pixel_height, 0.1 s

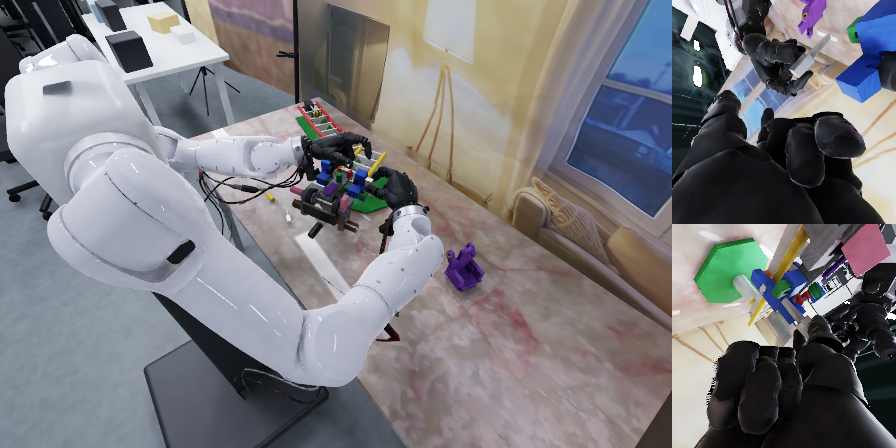R 90 538 624, -86 8 51, -51 1 -86, 9, tips -7 -140 175, -8 -162 177, -18 -134 104, -4 -136 98, 14 -135 95. L 58 474 625, 56 -21 -80, 81 -7 58, 37, tips 4 129 197, 7 177 185, 1 131 108, 14 131 99, 30 132 94. Camera 773, 0 75 66, 100 0 0

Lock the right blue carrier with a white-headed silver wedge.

R369179234503500503491t500500500l500500500 L360161298500500500502t500500500i500500500
